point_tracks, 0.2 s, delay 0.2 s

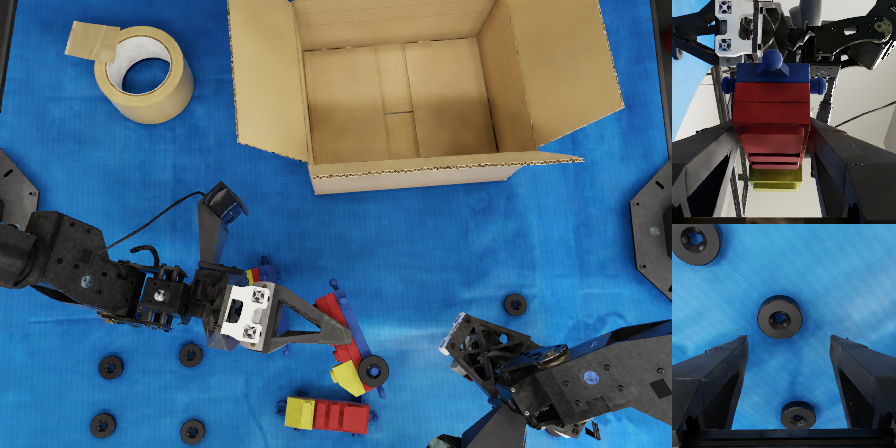R 180 166 623, -1 21 98, -82 -56 11, 42. L -3 102 517, 98 18 0, 4 -22 -98, 31. Camera 681, 2 -21 -98
0: (530.5, 375.4, 0.506)
1: (515.9, 384.8, 0.620)
2: (469.8, 353.0, 0.627)
10: (208.8, 309.2, 0.517)
11: (334.1, 331.1, 0.492)
12: (332.2, 332.4, 0.542)

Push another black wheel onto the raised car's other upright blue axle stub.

0: (531.6, 376.4, 0.516)
1: (519.6, 384.5, 0.630)
2: (473.0, 353.6, 0.638)
10: (209.0, 310.9, 0.514)
11: (334.5, 333.6, 0.494)
12: (333.2, 334.5, 0.533)
